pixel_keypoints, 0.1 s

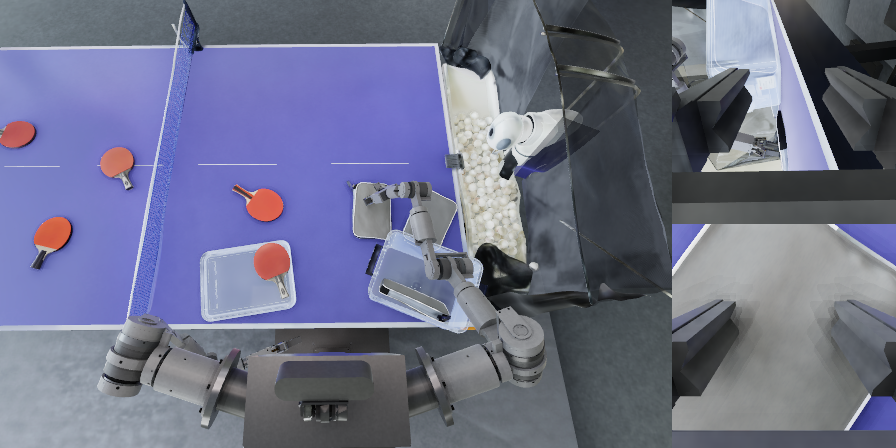R 171 -126 1540, -21 -2 98, 86 -48 17, 59. L -149 460 1345, 92 -33 24, -13 31 94, 47. Camera 1448, 0 -34 -94

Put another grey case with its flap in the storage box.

R546456500529466499546452501 L440694505468675511468674504
